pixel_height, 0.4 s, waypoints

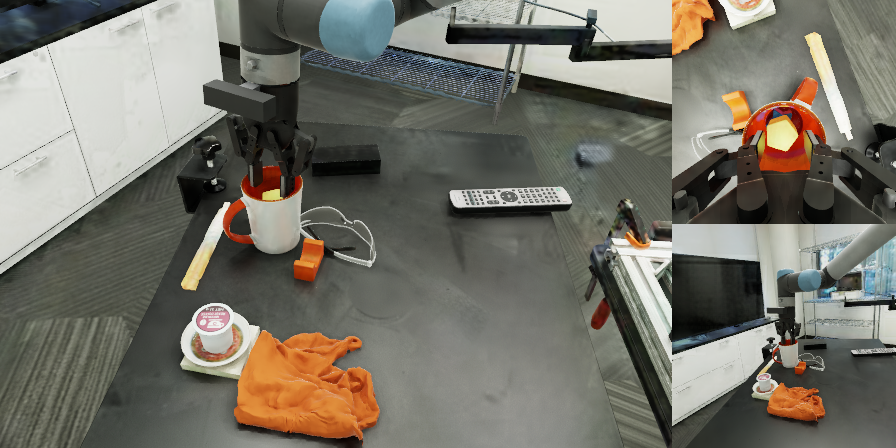R -89 461 638, -5 99 -10, -87 0 50, 44. Camera 577, 1 65 76, 100 -1 0

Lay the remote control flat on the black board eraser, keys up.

R270163146500500500502
